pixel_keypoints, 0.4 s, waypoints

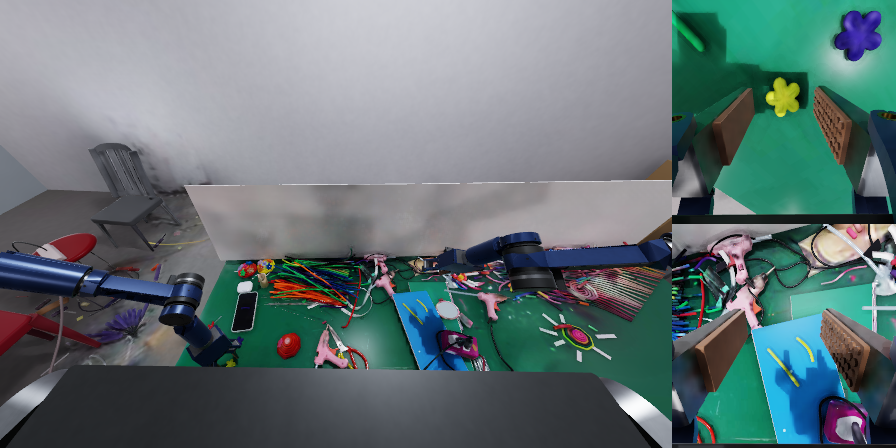R 328 157 726, -11 38 92, 98 18 5, 52. L -346 441 685, -1 74 67, 66 -51 56, 44. Base. Camera 822, 1 -74 -67

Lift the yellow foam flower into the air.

R618558500585566500608572500 L382690515405695516384723510 B500500500
